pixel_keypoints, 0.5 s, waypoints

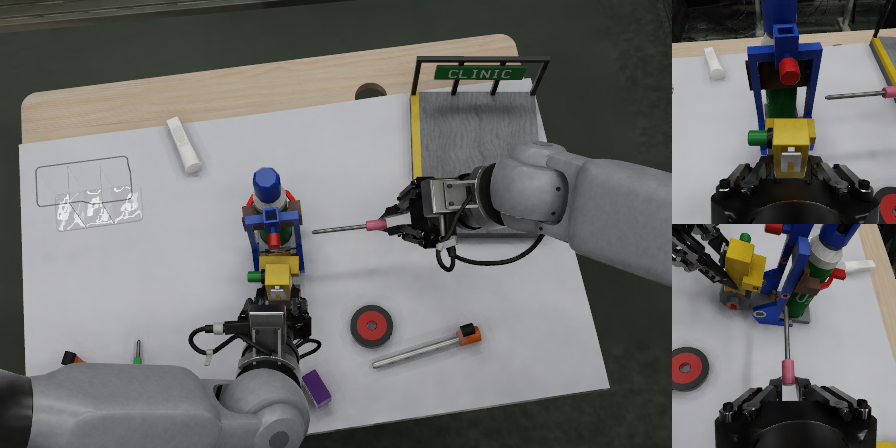R 66 0 1261, -52 14 84, -12 -99 10, 14. L -77 87 1252, 0 -41 91, 100 0 -1, 33. Camera 1270, 0 -35 -94

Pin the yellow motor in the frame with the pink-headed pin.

R600480500548511500546489499 L438649502451583502437583501
